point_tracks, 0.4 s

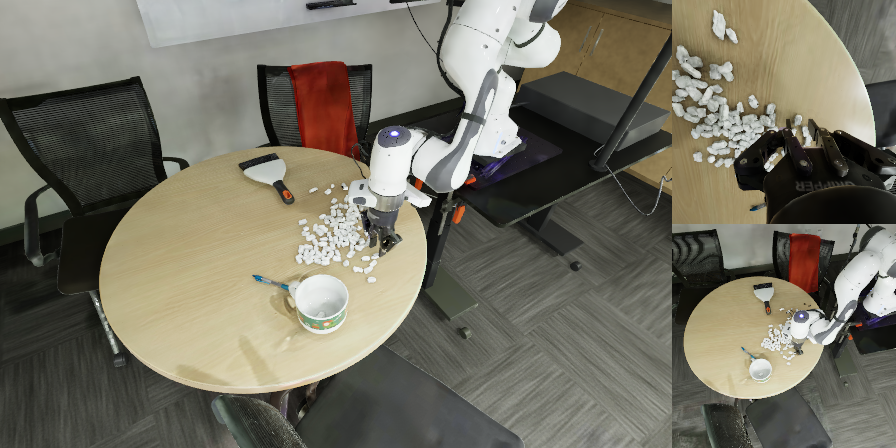R 113 65 1001, -2 72 70, 58 58 -58, 35. Camera 776, 1 -72 -69
0: (382.4, 215.4, 0.918)
1: (371.4, 241.7, 1.017)
2: (384.4, 254.2, 0.986)

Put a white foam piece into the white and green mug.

0: (380.9, 221.3, 0.929)
1: (370.5, 247.3, 1.028)
2: (383.3, 259.7, 0.995)
